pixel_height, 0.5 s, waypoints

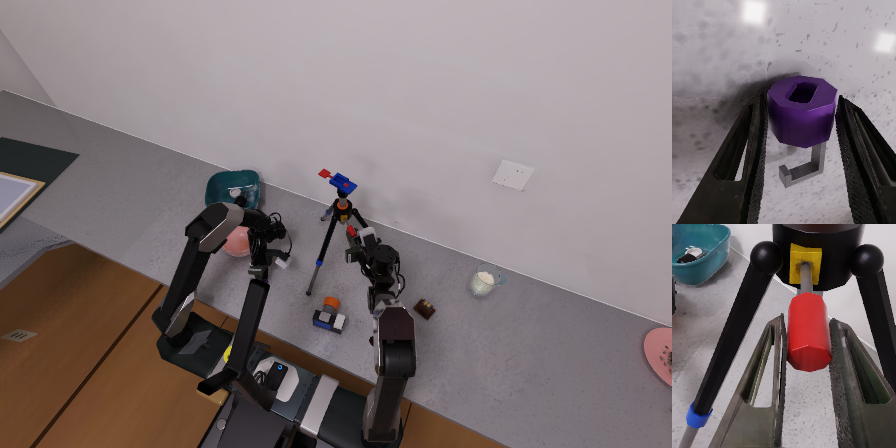R 52 870 595, -39 12 91, 92 0 39, 19. L -245 1123 569, 4 89 -46, -17 -45 -88, 33. Camera 1152, 0 81 59, 100 0 0

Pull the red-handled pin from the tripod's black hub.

R353234282501500500516 L263282027500501501513
